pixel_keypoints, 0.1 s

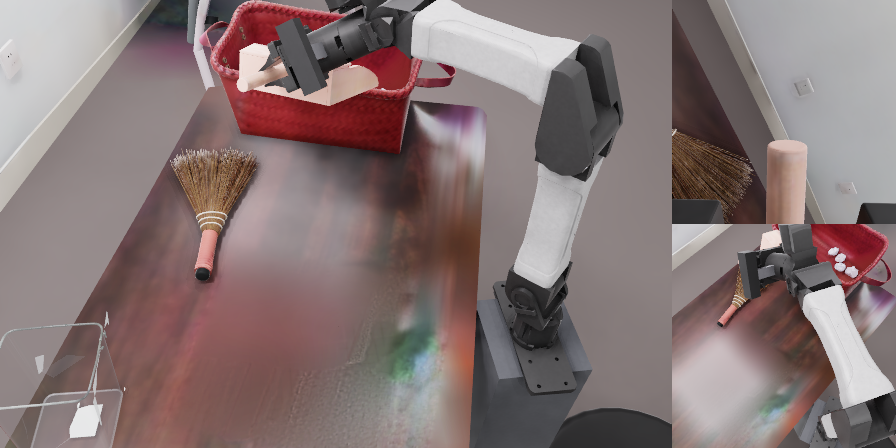R -99 -219 966, -87 29 40, -39 -90 -21, 17. Camera 837, 0 -68 -73

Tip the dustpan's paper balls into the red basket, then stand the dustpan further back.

R507252463437307466431288467
